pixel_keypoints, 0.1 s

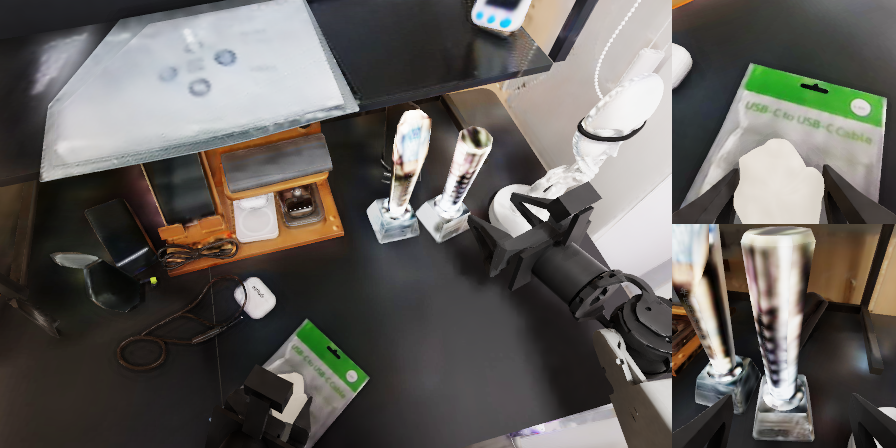R 213 -16 536, -46 -62 64, 88 -40 25, 69. L -61 216 504, 34 -27 90, 90 36 -23, 51. Camera 562, 0 -53 -85

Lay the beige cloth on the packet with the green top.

R716558531622483520671447517 L397868498484784493420732503
